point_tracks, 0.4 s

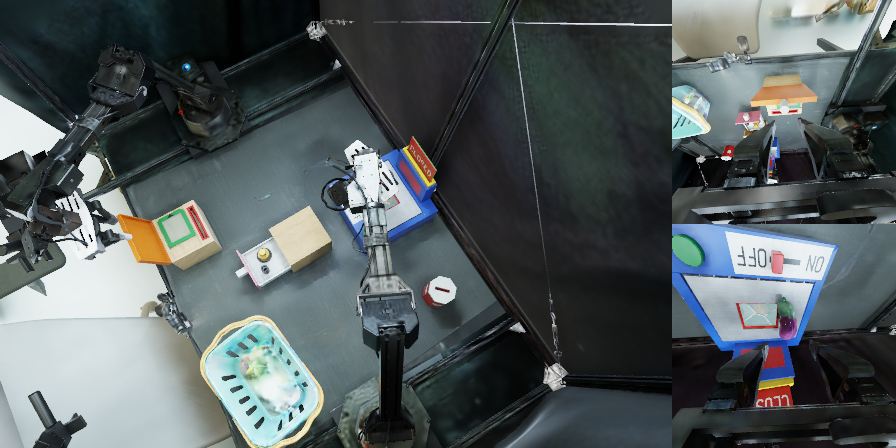R 104 -125 1138, 17 0 99, -60 -79 10, 60. L -469 13 979, 21 18 96, -48 -84 26, 34. Camera 1193, 0 -30 -95
0: (373.6, 168.0, 1.019)
1: (387.4, 186.3, 1.134)
2: (367.9, 161.3, 1.142)
10: (75.0, 219.4, 0.864)
11: (113.0, 219.6, 0.986)
12: (122.0, 240.5, 0.972)

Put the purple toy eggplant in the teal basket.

0: (372.7, 163.3, 1.038)
1: (386.5, 185.2, 1.150)
2: (372.3, 157.3, 1.160)
10: (75.0, 219.4, 0.864)
11: (112.9, 219.5, 0.986)
12: (122.0, 240.6, 0.972)
